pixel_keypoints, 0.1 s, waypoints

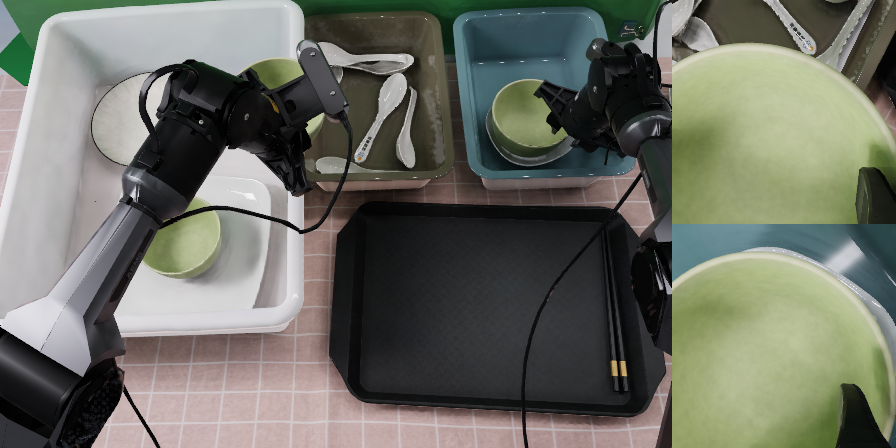R 335 -132 929, 8 12 99, 78 62 -14, 27. L -47 -96 754, 26 3 97, 43 89 -14, 6. Camera 882, -5 -43 -90

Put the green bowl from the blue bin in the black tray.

R755325514715344513744376513 L453380491491416493484394492
